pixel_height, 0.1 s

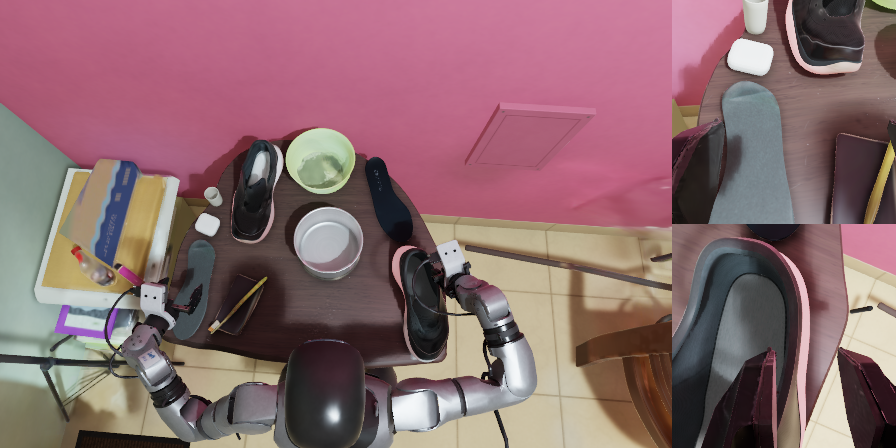R 242 1003 235, -16 85 50, 94 -2 33, 29. L -352 980 194, 23 48 85, 97 -12 -20, 80. Camera 1140, 0 94 33, 100 0 0

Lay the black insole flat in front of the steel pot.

R443267147505495503501 L182283152499499504500
